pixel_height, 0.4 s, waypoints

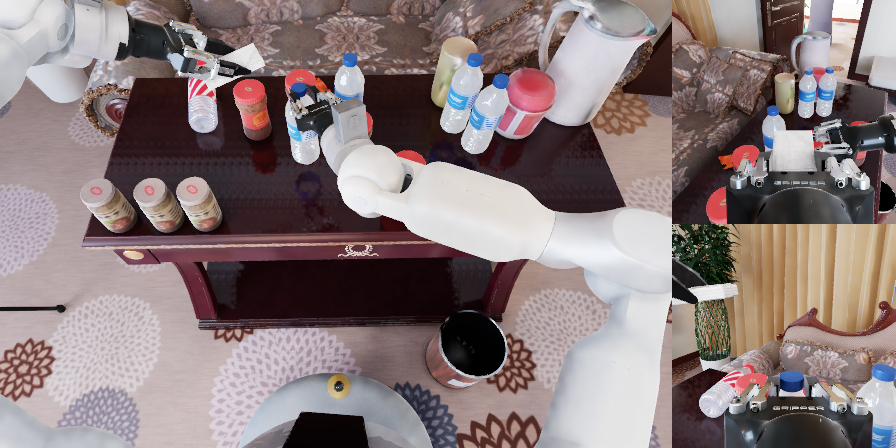R -72 560 617, -44 21 87, 89 0 45, 29. L -159 460 571, 75 55 37, 44 0 -90, 50. Camera 764, 0 87 50, 100 0 0

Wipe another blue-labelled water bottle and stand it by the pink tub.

R296065259503500502471 L239062303497500508457
